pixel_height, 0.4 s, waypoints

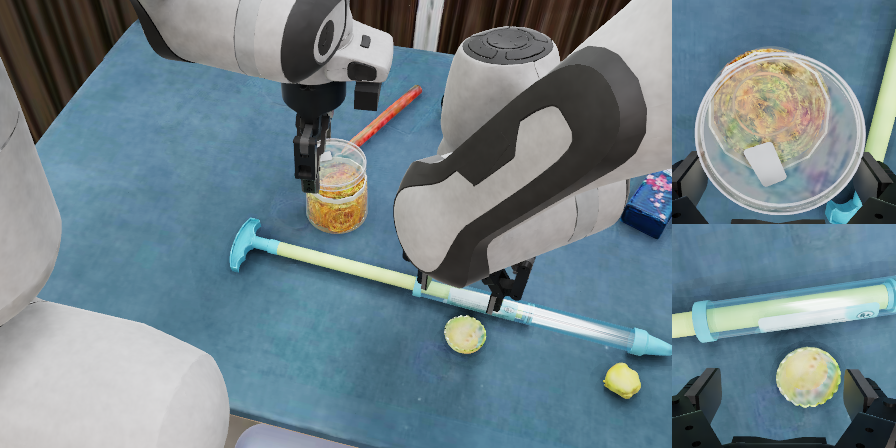R 139 648 437, 2 100 -3, 90 -3 -44, 70. L -26 622 617, 1 100 -2, -15 -2 -99, 82. Camera 722, 0 77 64, 100 0 0

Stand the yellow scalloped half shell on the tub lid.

R473312064503485503501 L323168084502500500460
